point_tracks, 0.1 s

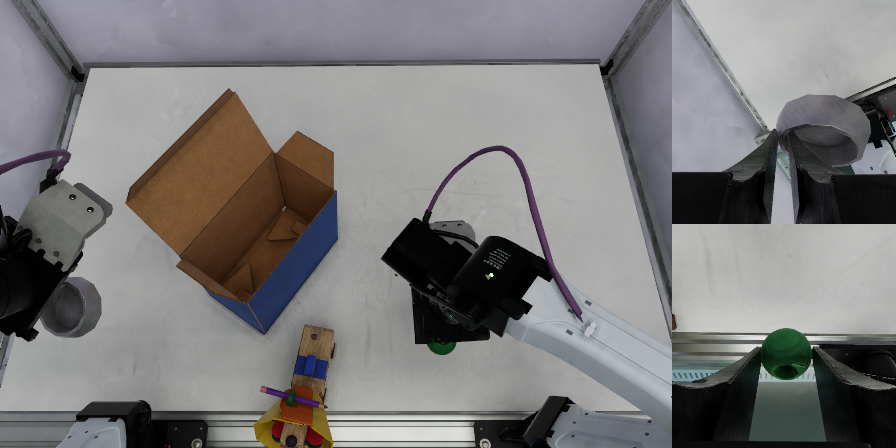R 150 151 723, 3 21 98, 100 -5 -2, 42. L -323 73 571, 2 -10 100, 81 59 4, 8. Camera 869, -1 -42 -91
0: (459.5, 329.8, 0.606)
1: (420.0, 331.6, 0.724)
2: (464.0, 329.4, 0.723)
10: (-32.7, 320.3, 0.452)
11: (57.1, 297.3, 0.572)
12: (36.0, 282.4, 0.570)

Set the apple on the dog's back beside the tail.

0: (430.1, 338.5, 0.586)
1: (399.8, 332.7, 0.705)
2: (437.5, 335.6, 0.702)
10: (-7.2, 287.3, 0.450)
11: (77.3, 262.4, 0.569)
12: (61.8, 252.7, 0.568)
